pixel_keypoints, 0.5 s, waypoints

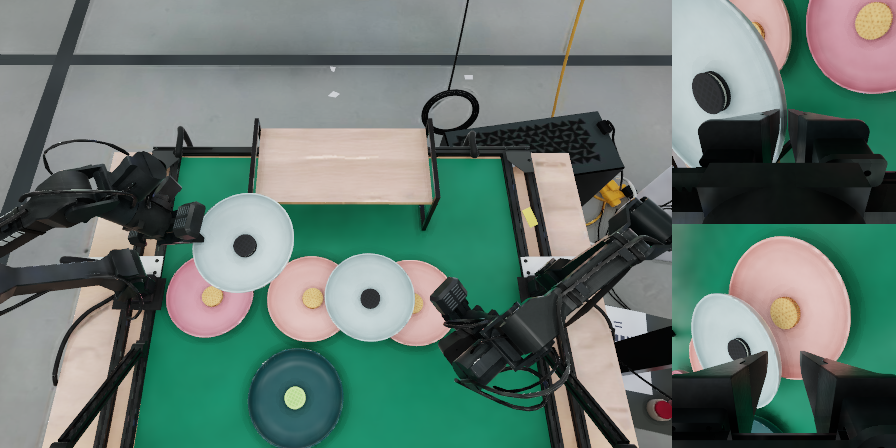R 223 182 893, -36 -2 93, 60 76 24, 25. L -268 30 860, 58 36 73, -81 12 58, 6. Camera 1018, 0 -41 -91

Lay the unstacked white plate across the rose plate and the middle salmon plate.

R651656500604623500616647500 L339509623377551604382553608
